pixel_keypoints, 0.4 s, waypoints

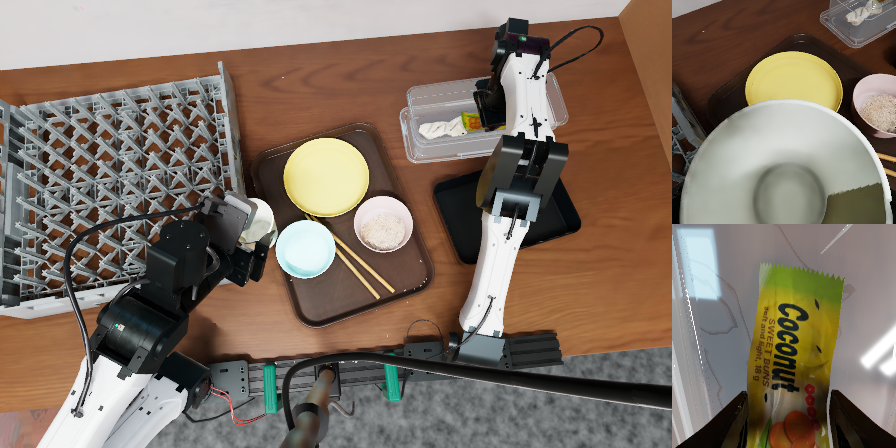R 337 -232 981, 10 24 97, 13 96 -25, 40. L -137 4 701, 38 -49 78, 88 44 -15, 74. Camera 906, -1 -29 -96

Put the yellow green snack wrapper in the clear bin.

R670295480652314484658359484 L369568500429515504400492496
